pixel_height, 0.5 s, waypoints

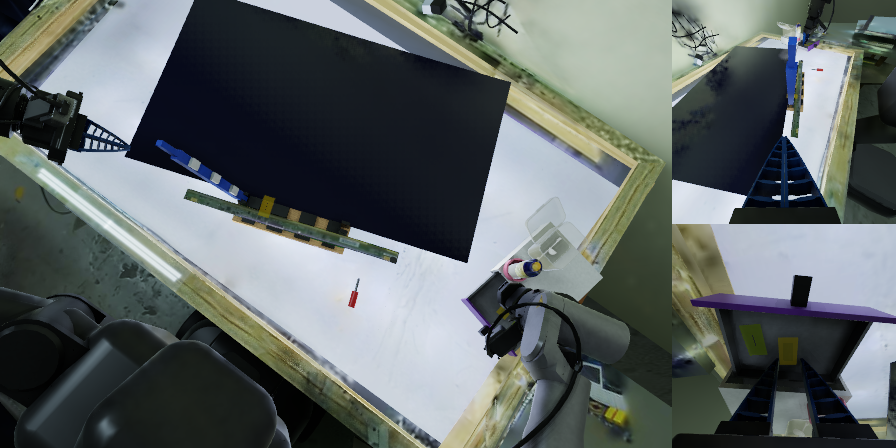R 408 906 23, 12 98 13, -72 0 69, 29. L -358 741 294, 84 53 -12, -14 -1 -99, 0. Camera 927, 4 98 20, 100 -4 0

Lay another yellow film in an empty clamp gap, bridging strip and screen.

R514302019500500501471 L122147186
